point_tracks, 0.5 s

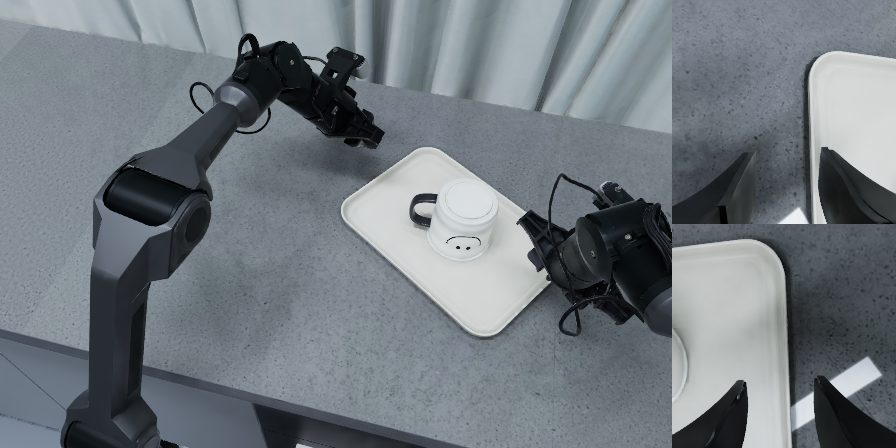R 285 66 739, 10 25 96, 63 73 -26, 34. L 45 -137 895, 56 26 78, 66 42 -62, 34. Camera 720, 0 -59 -81
0: (587.6, 257.2, 0.623)
1: (542.4, 259.6, 0.746)
2: (573.2, 291.4, 0.732)
10: (319.8, 102.7, 0.801)
11: (377.3, 141.6, 0.878)
12: (353.2, 130.2, 0.911)

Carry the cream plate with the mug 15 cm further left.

0: (571.0, 266.1, 0.655)
1: (530.3, 267.1, 0.777)
2: (559.7, 297.6, 0.763)
10: (340.7, 123.5, 0.815)
11: (395.4, 160.4, 0.892)
12: (371.5, 148.3, 0.925)
